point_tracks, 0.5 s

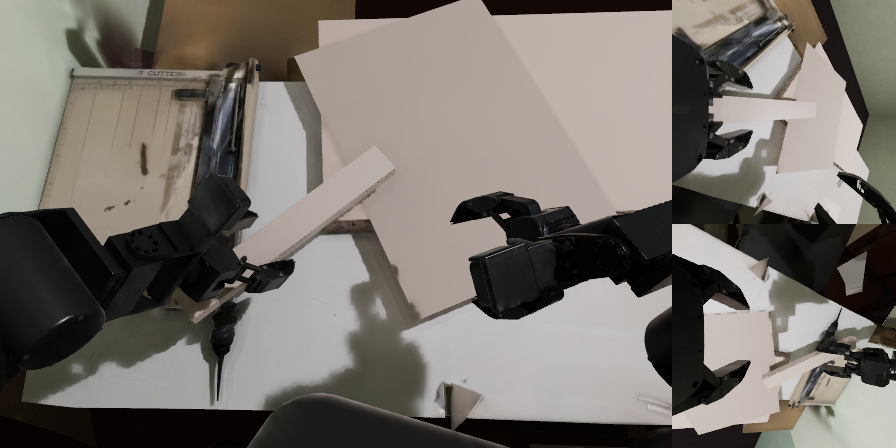R 158 44 697, -42 13 90, -26 -97 2, 65. L -88 26 767, 50 -11 86, 62 73 -27, 45. Camera 838, 0 -35 -94
0: (535.9, 252.0, 0.589)
1: (473.3, 293.6, 0.696)
2: (455.0, 226.7, 0.698)
10: (209.8, 257.1, 0.664)
11: (285.8, 261.0, 0.758)
12: (257.3, 225.2, 0.776)

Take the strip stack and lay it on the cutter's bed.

0: (556.3, 292.4, 0.585)
1: (487.2, 306.6, 0.702)
2: (473.7, 241.4, 0.686)
10: (158.6, 244.0, 0.673)
11: (230.6, 233.4, 0.775)
12: (203.2, 212.7, 0.786)
